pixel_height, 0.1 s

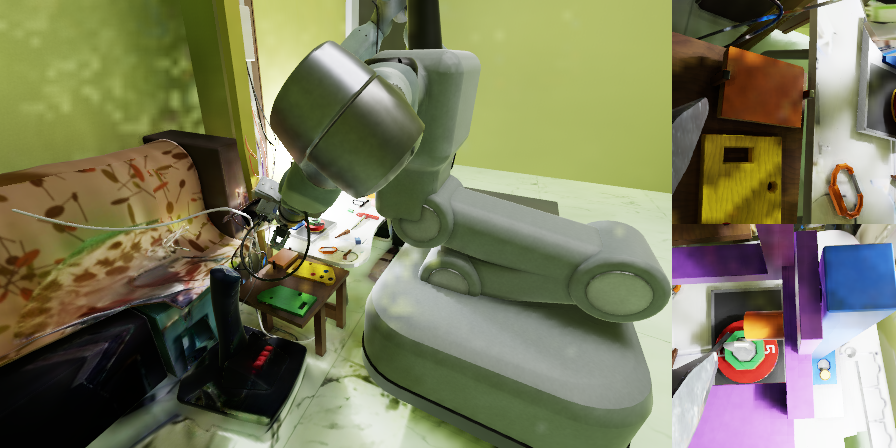R -116 350 1085, -26 88 -40, -85 -1 53, 86. L -155 434 779, -31 70 65, 33 -56 76, 91. Camera 567, 0 46 89, 100 1 0

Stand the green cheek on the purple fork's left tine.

R304170216500500500501 L282243116493499503499
